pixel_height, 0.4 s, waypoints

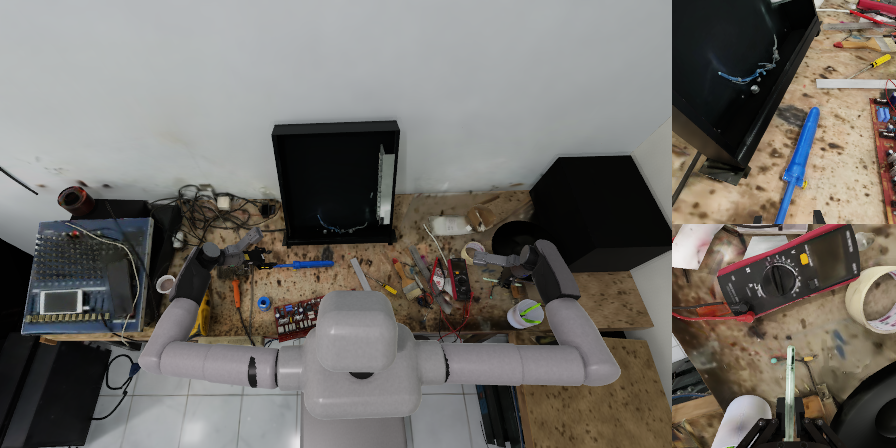R 573 1201 437, 2 100 8, 37 -8 93, 7. L -268 1215 538, 63 72 30, 43 0 -90, 49. Camera 1345, -1 87 49, 100 2 0

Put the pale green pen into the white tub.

R549307179476492456493 L271258129500501500501
